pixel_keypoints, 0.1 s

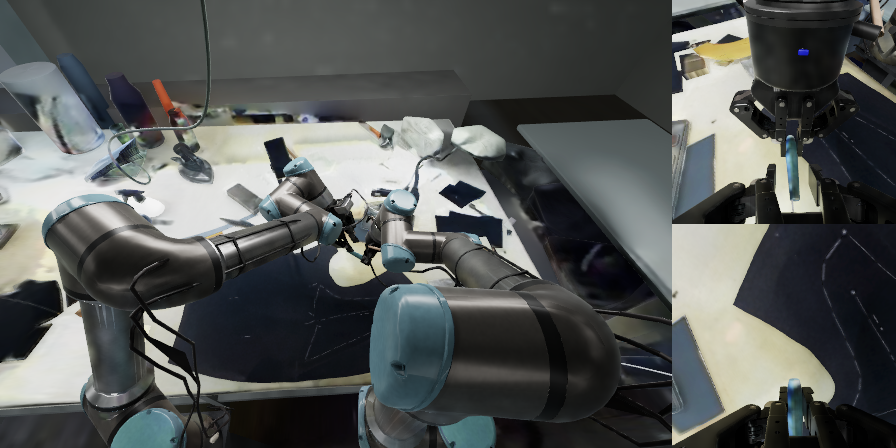R 98 114 949, -20 54 82, -45 69 -57, 17. L 52 66 931, 52 72 46, -45 69 -57, 37. Camera 907, -1 -65 -76

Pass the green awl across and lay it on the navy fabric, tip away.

R541525500531548495528555505 L499502521514549523521533517
